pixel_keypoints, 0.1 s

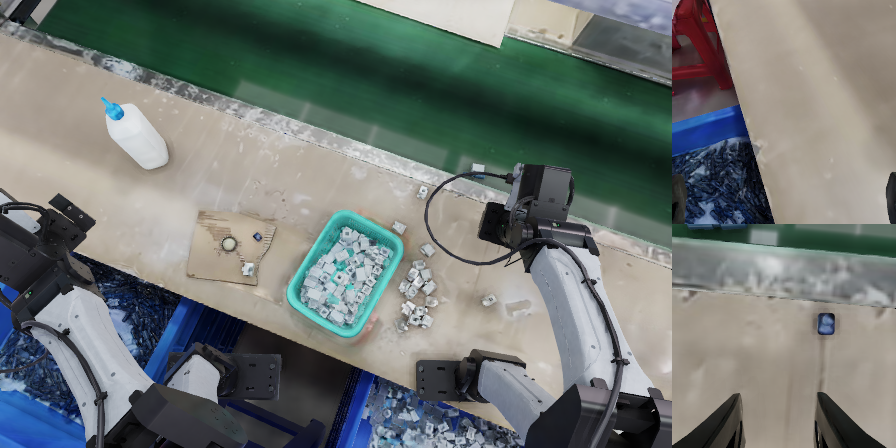R 307 -2 767, 13 -10 99, 96 25 -10, 36. L -482 7 658, -62 -33 71, 65 -73 23, 97. Camera 814, 0 -30 -96

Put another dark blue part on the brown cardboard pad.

R692510511654493509686506509 L211550500233466501172549499
